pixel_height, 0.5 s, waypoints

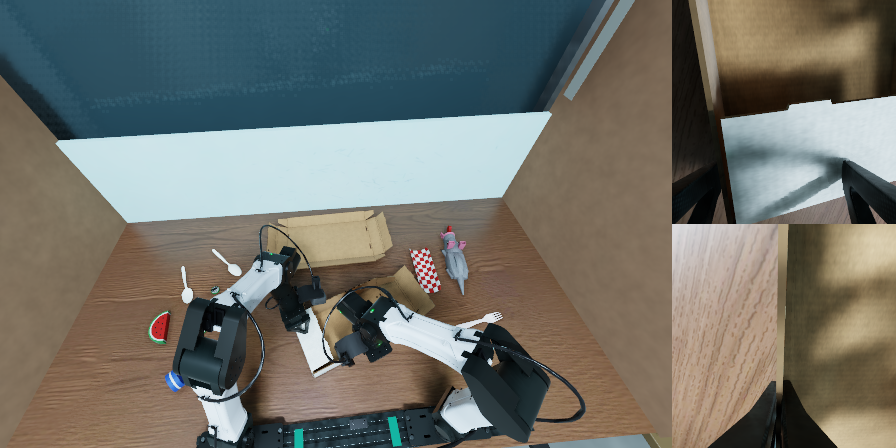R 74 819 245, -2 100 7, -43 -7 90, 2. L -119 803 310, 26 94 -21, 36 -29 -89, 70. Camera 872, -2 76 65, 100 2 0

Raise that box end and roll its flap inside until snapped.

R369348044497502499498 L301326051498493510522
